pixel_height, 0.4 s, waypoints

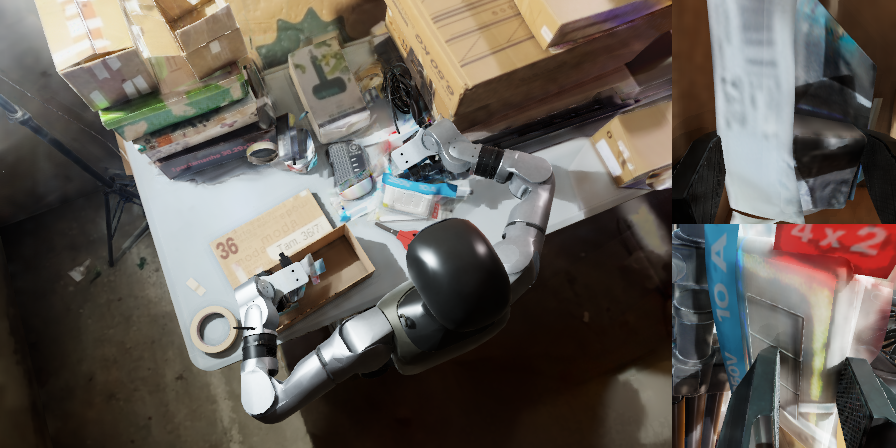R 196 970 466, -10 92 37, -56 -36 75, 23. L -120 1008 125, 19 97 18, 49 6 -87, 62. Camera 1072, 0 96 27, 100 0 0

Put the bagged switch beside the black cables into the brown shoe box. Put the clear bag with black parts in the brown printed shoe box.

R419143102500500500477 L285297037492499496460
